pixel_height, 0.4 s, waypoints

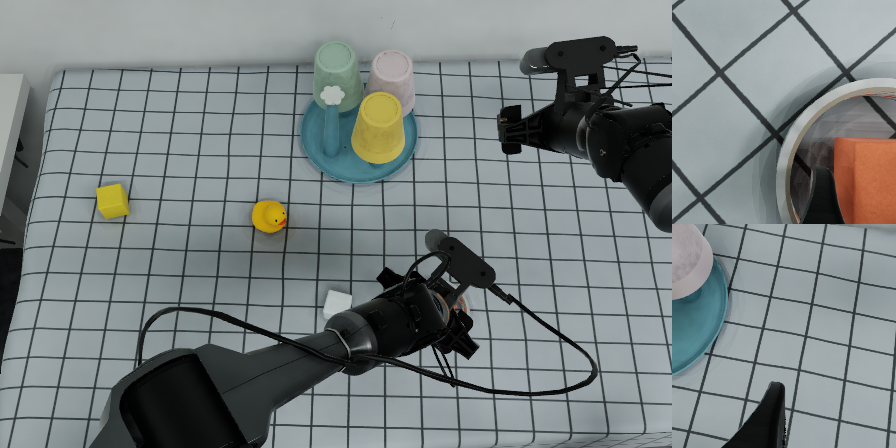R 248 662 441, -11 77 63, 99 1 16, 82. L 131 810 241, 28 91 30, 73 0 -69, 50. Camera 845, 0 91 41, 100 0 0

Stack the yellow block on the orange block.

R538118183500500500501 L395288090501484499501
